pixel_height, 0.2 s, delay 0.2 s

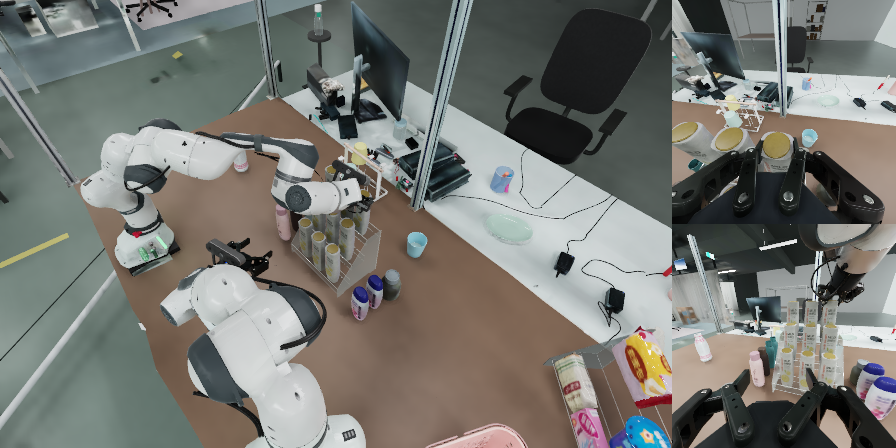R -236 975 750, 53 23 82, 84 0 -54, 88. L 95 889 886, 54 59 60, 75 0 -67, 45. Camera 1262, 0 76 65, 100 0 0

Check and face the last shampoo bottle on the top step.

R260246287500500500500 L362196385500500500518
